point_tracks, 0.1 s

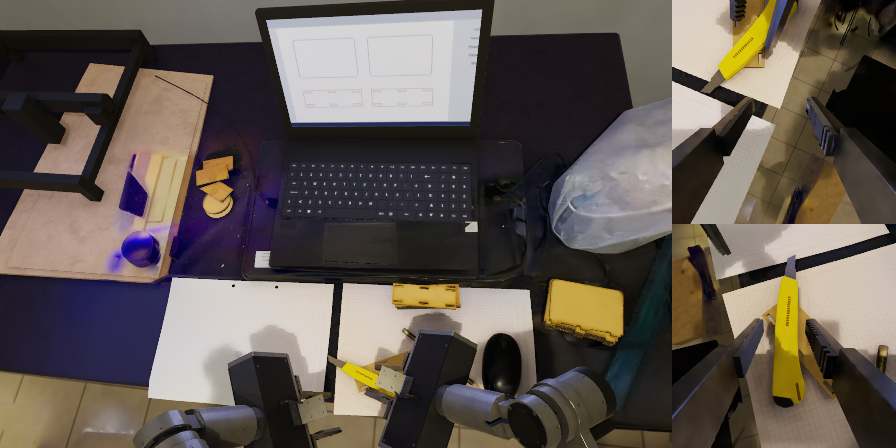R 62 240 742, -41 16 90, 39 -86 33, 35. L -11 278 715, 50 26 83, 30 85 -44, 45. Camera 809, -15 -41 -90
0: (421.6, 393.8, 0.634)
1: (370.3, 399.7, 0.733)
2: (383.3, 364.5, 0.751)
10: (280.2, 420.2, 0.615)
11: (335.0, 436.7, 0.700)
12: (322.2, 391.6, 0.729)

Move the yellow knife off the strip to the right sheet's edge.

0: (421.0, 393.8, 0.636)
1: (370.0, 400.0, 0.735)
2: (382.9, 364.3, 0.753)
10: (280.1, 420.1, 0.615)
11: (335.0, 436.8, 0.700)
12: (322.1, 391.3, 0.729)
